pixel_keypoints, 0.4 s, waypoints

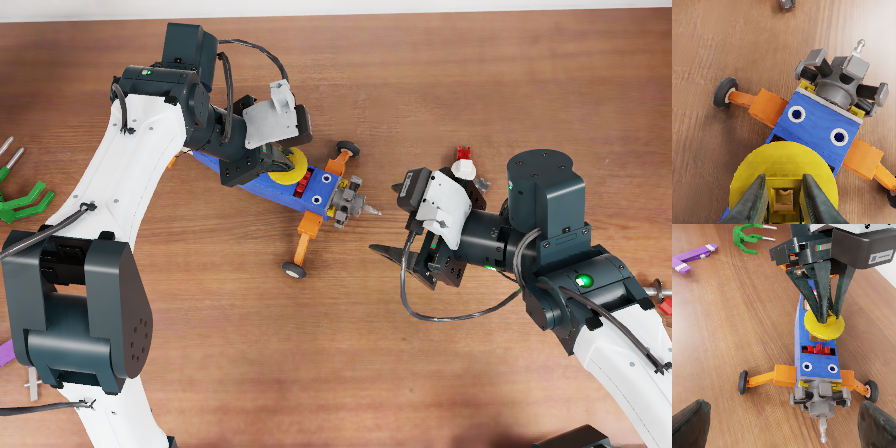R 64 -5 710, -81 -18 55, 36 -91 23, 72. L -69 -88 842, 63 18 75, 14 93 -34, 18. Camera 904, -1 -36 -93

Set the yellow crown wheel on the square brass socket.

R657526500541552499571437501 L381369512450416515448397507
